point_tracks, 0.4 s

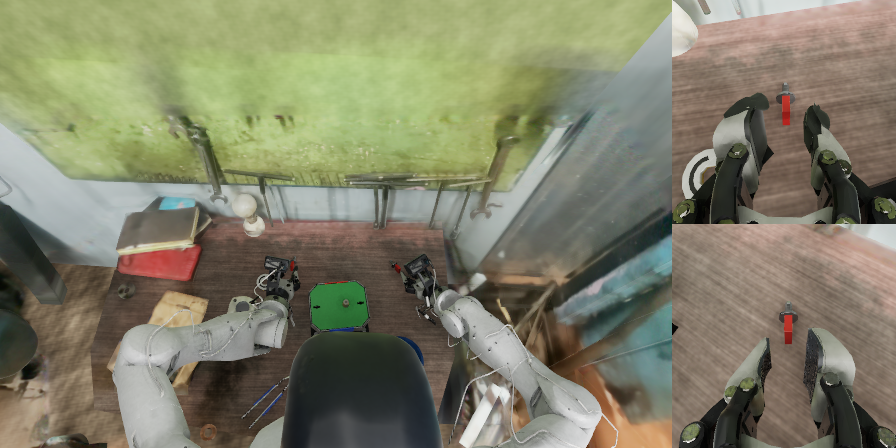R 221 151 1243, -49 -40 77, 83 -48 29, 27. L -147 141 1237, 15 -58 80, 99 16 -7, 27. Camera 1211, 2 -49 -87
0: (431.8, 292.0, 1.150)
1: (400.1, 275.5, 1.236)
2: (411.8, 267.9, 1.249)
10: (279.2, 296.5, 1.140)
11: (296.6, 270.1, 1.235)
12: (281.9, 267.6, 1.238)

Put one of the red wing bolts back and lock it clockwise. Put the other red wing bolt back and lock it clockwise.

0: (425.2, 289.9, 1.183)
1: (394.7, 273.6, 1.268)
2: (406.4, 266.3, 1.282)
10: (282.4, 292.2, 1.171)
11: (298.9, 267.4, 1.268)
12: (284.2, 265.0, 1.270)
